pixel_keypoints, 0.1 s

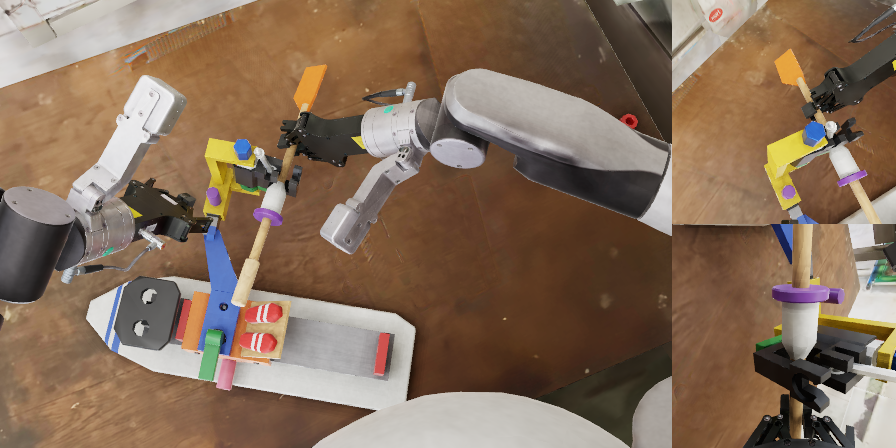R -57 -101 903, -76 3 65, -59 -45 -67, 11. L -177 -24 829, 34 -17 93, 82 54 -20, 0. Camera 979, 0 -28 -96

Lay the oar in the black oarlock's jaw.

R529367498462385495451373503 L287495500357476500343462500
